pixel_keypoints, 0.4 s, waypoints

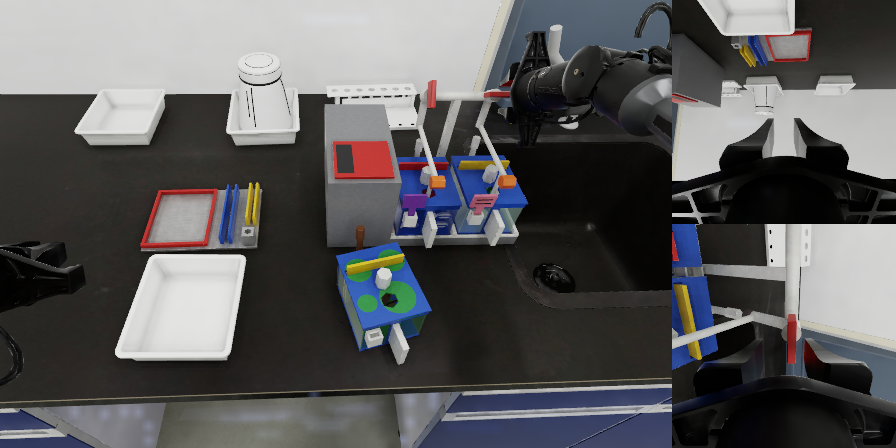R 287 -211 655, -6 -21 97, -1 -98 -22, 36. L -304 31 407, 4 -27 96, -100 -4 3, 20. Camera 604, 3 -66 -75

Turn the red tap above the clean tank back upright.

R714294499670332500674275495 L113629500191544500225546500
